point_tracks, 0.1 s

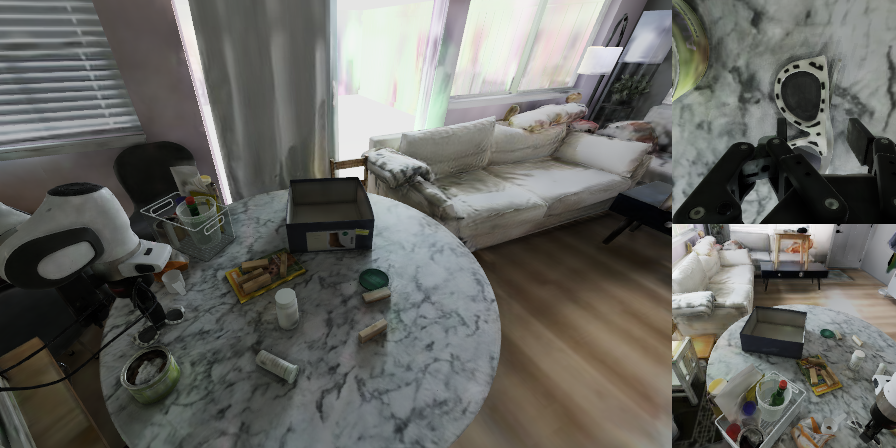R -425 224 646, -1 82 57, -79 -35 49, 54. Camera 582, 0 -82 -57
0: (133.8, 283.8, 0.577)
1: (162.2, 328.1, 0.627)
2: (147.4, 311.5, 0.664)

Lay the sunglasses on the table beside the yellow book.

0: (138.6, 285.9, 0.587)
1: (166.1, 329.5, 0.636)
2: (151.4, 313.3, 0.673)
